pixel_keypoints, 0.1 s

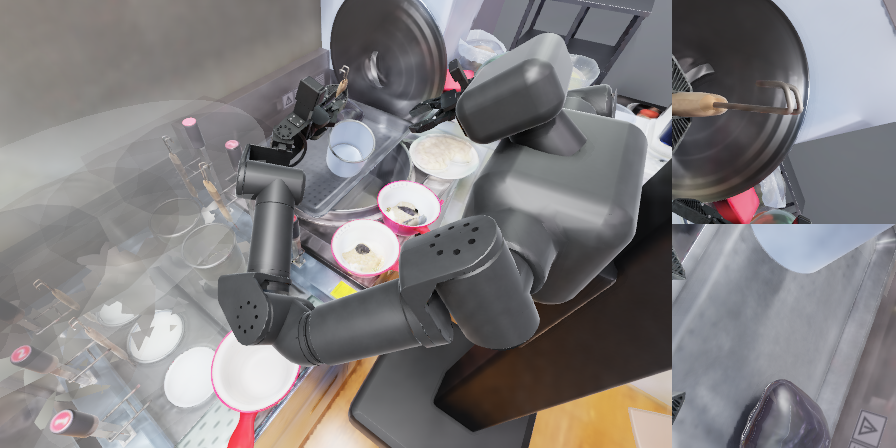R 250 -344 1017, -80 20 56, 15 -84 52, 70. L 11 -326 760, 52 -68 51, 80 60 -1, 14. Camera 951, 0 -63 -77

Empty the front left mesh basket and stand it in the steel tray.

R610323500574362497575332503 L474303519499281537492276539
